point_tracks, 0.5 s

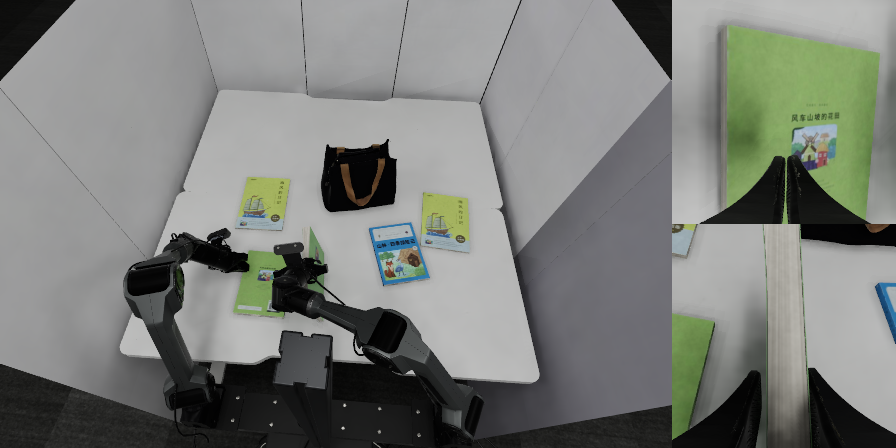R -83 109 1048, 15 -21 97, 97 -14 -18, 22. L -279 133 1140, 54 34 77, 84 -25 -48, 0. Camera 1084, 1 -56 -83
0: (295.6, 277.7, 0.933)
1: (299.3, 263.5, 1.052)
2: (313.7, 261.8, 1.045)
10: (214.2, 256.7, 1.047)
11: (247.5, 266.6, 1.135)
12: (242.8, 267.9, 1.145)

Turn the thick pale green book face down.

0: (316.5, 282.3, 0.919)
1: (326.5, 263.3, 1.032)
2: (332.9, 261.5, 1.025)
10: (214.1, 256.7, 1.047)
11: (247.4, 266.6, 1.135)
12: (242.7, 267.8, 1.145)
